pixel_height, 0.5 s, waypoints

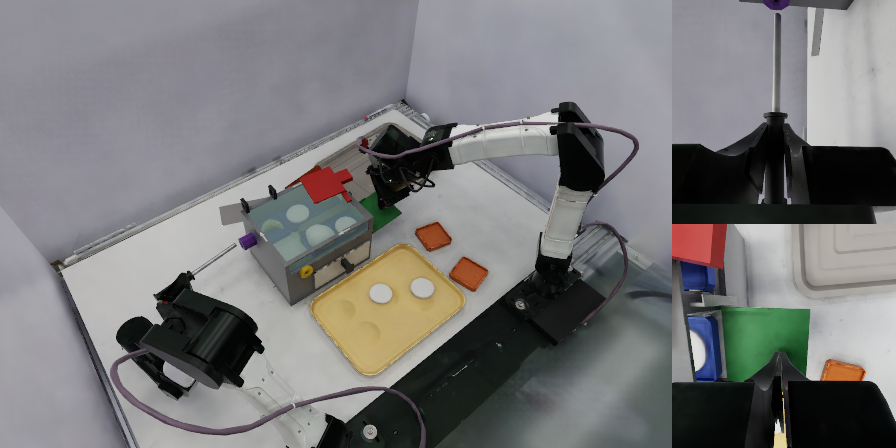R 108 776 733, -37 81 45, 80 3 60, 0. L -319 796 520, 26 4 96, 5 100 -6, 18. Camera 903, 0 76 65, 100 0 0

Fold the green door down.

R383207107500501497500 L186282107500500500483
